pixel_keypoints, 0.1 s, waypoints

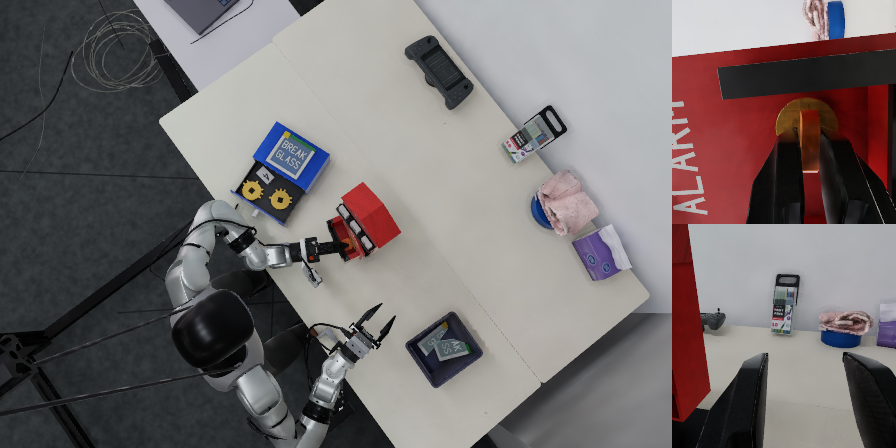R 113 204 1287, 66 -75 -4, 75 66 -11, 34. L 19 53 1374, 99 -14 3, -3 6 100, 7. Camera 1504, 0 -15 -99

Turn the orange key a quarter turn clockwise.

R515691500541622499557643500 L454534501503534497503533502
